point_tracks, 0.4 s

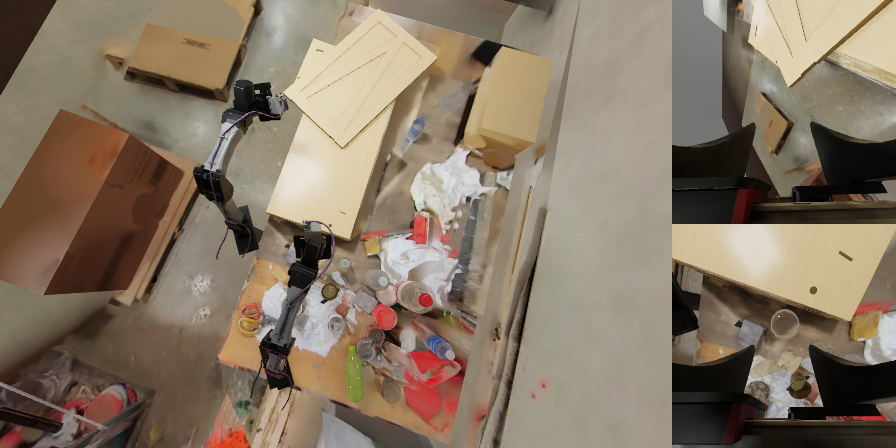R -86 89 1049, 1 -44 90, 100 -1 -1, 86. L -283 -522 1083, 44 -61 66, 18 78 60, 87. Camera 1239, 0 -16 -99
0: (311.9, 263.3, 0.942)
1: (301.4, 246.2, 1.050)
2: (327.8, 246.1, 1.049)
10: (248.9, 107.5, 1.004)
11: (272.1, 111.7, 1.115)
12: (263.4, 84.1, 1.051)

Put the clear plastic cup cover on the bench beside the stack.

0: (310.2, 264.8, 0.928)
1: (298.8, 247.1, 1.035)
2: (325.8, 246.5, 1.036)
10: (248.9, 107.5, 1.004)
11: (272.2, 111.6, 1.115)
12: (263.4, 84.1, 1.051)
